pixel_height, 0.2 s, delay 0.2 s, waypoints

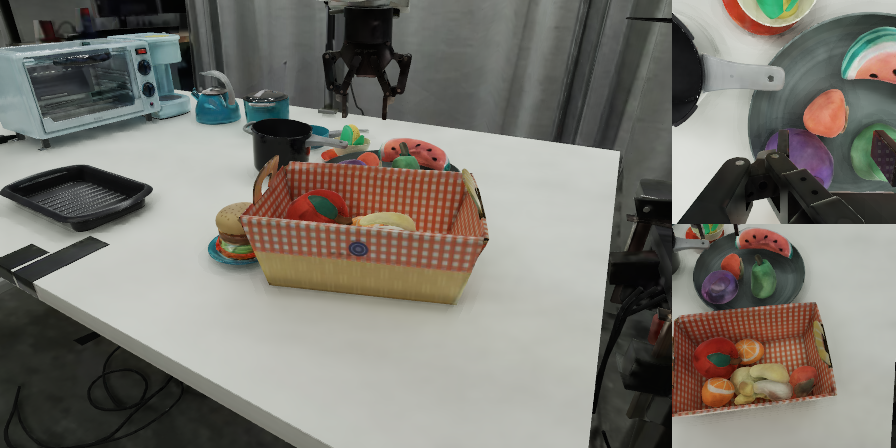R 47 184 740, -1 100 3, 98 2 -18, 62. Camera 316, 0 47 88, 100 1 0

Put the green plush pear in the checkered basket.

R398110149497523499514
